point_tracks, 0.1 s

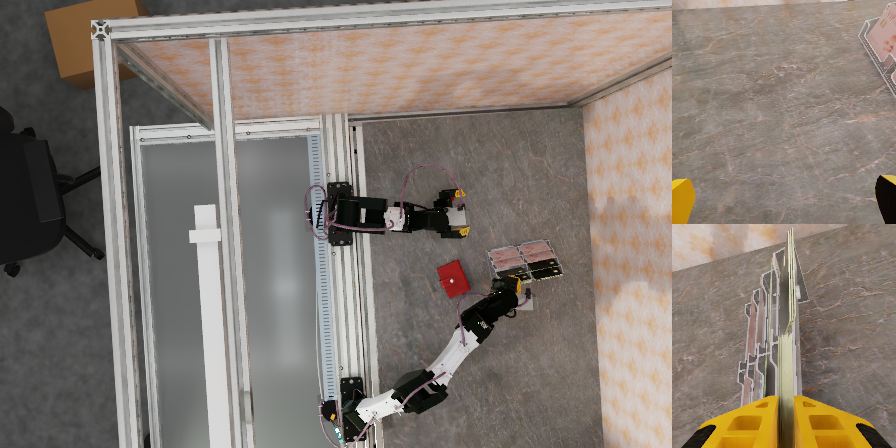R 538 177 1892, 69 -38 61, 18 91 37, 7. L 386 -37 1928, 87 -16 47, 14 99 6, 93. Camera 2000, 2 0 -100
0: (495.0, 302.1, 1.819)
1: (516.4, 279.6, 1.887)
2: (517.1, 287.6, 1.897)
10: (431.8, 217.8, 1.871)
11: (465.8, 230.3, 1.931)
12: (460.9, 193.4, 1.924)

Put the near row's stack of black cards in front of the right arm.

0: (498.1, 308.8, 1.756)
1: (523.5, 285.0, 1.813)
2: (524.2, 290.8, 1.821)
10: (431.9, 217.8, 1.871)
11: (465.8, 230.3, 1.931)
12: (460.9, 193.4, 1.924)
